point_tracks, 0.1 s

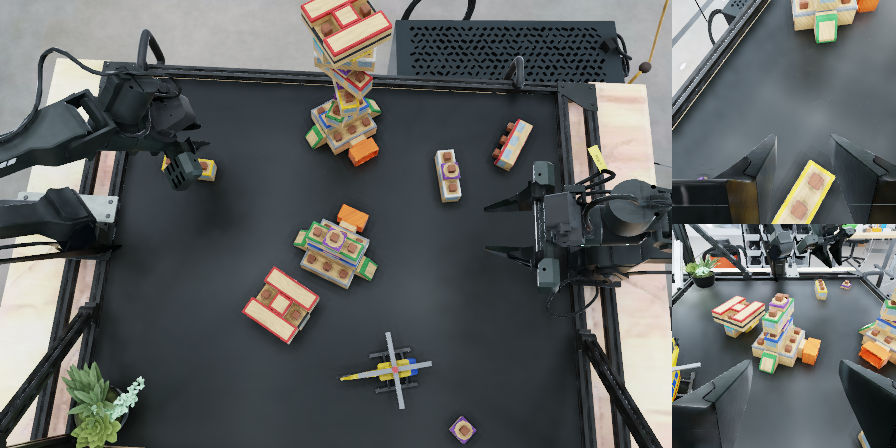R 235 7 788, -94 3 34, 7 -95 29, 57. L -240 -154 917, 55 -11 83, 45 87 -18, 34. Camera 959, 0 -28 -96
0: (579.8, 226.3, 0.747)
1: (492.7, 253.7, 0.777)
2: (491.9, 204.8, 0.799)
10: (140.1, 133.6, 0.818)
11: (205.2, 149.1, 0.912)
12: (192.8, 123.1, 0.922)

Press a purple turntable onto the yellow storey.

0: (579.8, 226.3, 0.747)
1: (492.7, 253.9, 0.777)
2: (491.9, 204.6, 0.799)
10: (139.0, 110.3, 0.852)
11: (194.9, 129.3, 0.957)
12: (179.4, 107.0, 0.966)
